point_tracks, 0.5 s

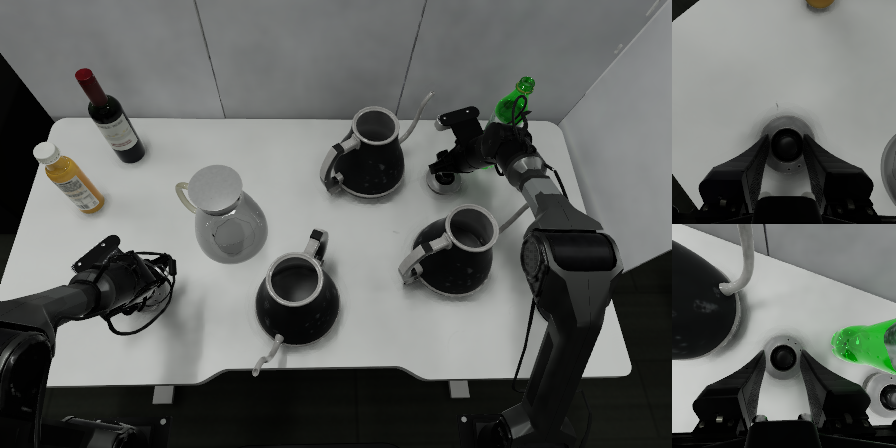R 238 -129 948, -19 2 98, 93 -32 19, 43. L -367 120 837, -33 19 92, 64 -68 37, 42. Camera 850, 4 -45 -89
0: (477.5, 152.9, 0.830)
1: (435.5, 167.4, 0.942)
2: (462.0, 158.6, 0.954)
10: (133.5, 283.6, 0.726)
11: (152.2, 276.2, 0.848)
12: (125.4, 300.6, 0.825)

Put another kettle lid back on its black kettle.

0: (474.3, 161.3, 0.852)
1: (433.6, 174.3, 0.964)
2: (459.5, 165.7, 0.976)
10: (133.3, 284.9, 0.726)
11: (153.0, 277.1, 0.849)
12: (125.9, 302.2, 0.826)
